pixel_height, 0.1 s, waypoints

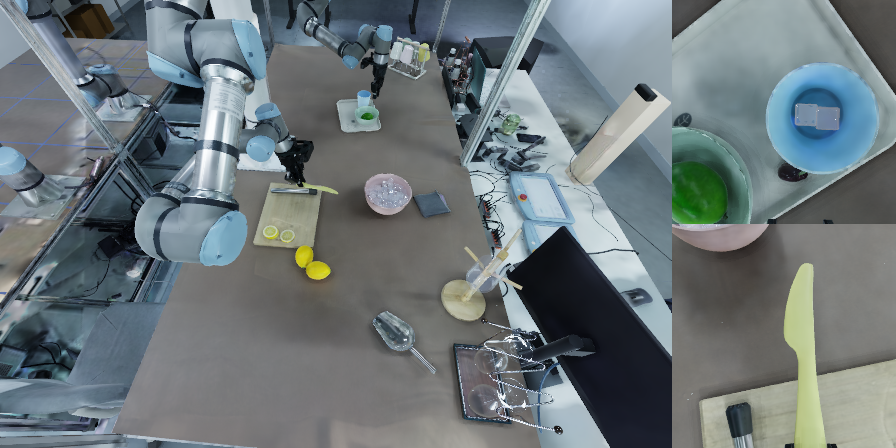R -133 841 804, 27 96 -6, -25 1 -97, 22. L 228 902 1526, -3 99 -12, 47 12 88, 32. Camera 1008, 0 81 58, 100 -1 0

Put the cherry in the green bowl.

R301182168500500501478 L373092121503538497526
